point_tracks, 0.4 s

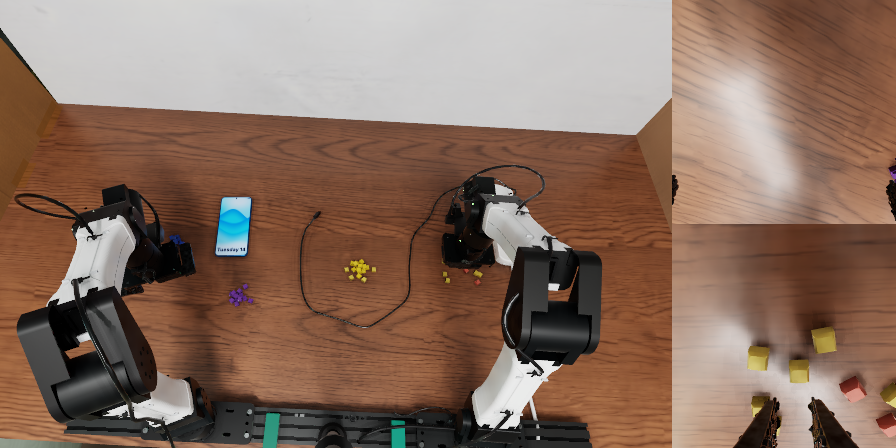R 269 92 924, -3 47 88, 100 5 0, 13. L -344 115 830, -1 47 88, 94 -30 17, 94. Camera 884, 2 -46 -89
0: (472.3, 241.6, 0.818)
1: (448.0, 264.2, 0.924)
2: (462.6, 265.0, 0.924)
10: (142.2, 257.1, 0.724)
11: (194.2, 271.7, 0.840)
12: (137.2, 289.8, 0.820)

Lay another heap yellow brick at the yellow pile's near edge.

0: (473.2, 239.0, 0.816)
1: (448.8, 260.9, 0.923)
2: (463.0, 261.7, 0.923)
10: (142.1, 257.0, 0.724)
11: (194.3, 271.7, 0.840)
12: (137.1, 289.8, 0.820)
